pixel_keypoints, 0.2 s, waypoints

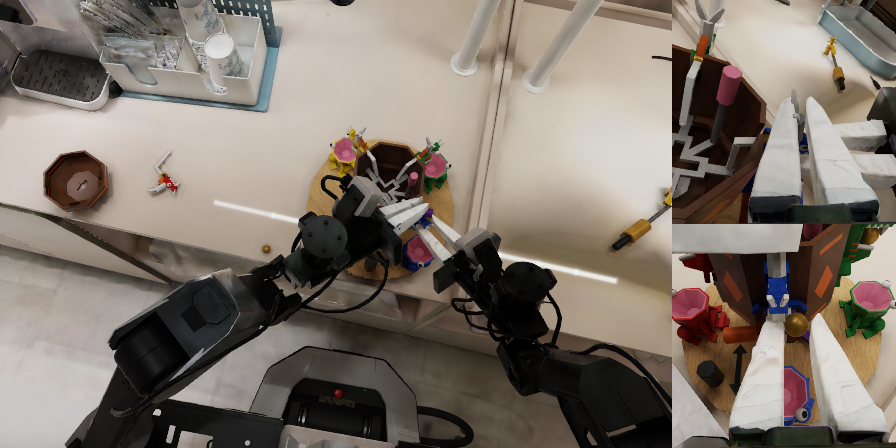R 146 4 814, -53 -66 53, 83 -53 17, 15. L 119 -26 772, 84 -44 31, 53 62 -58, 9. Camera 935, 0 -28 -96

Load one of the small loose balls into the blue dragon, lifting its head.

R637583499579506500590497497 L513529500584480504575469496
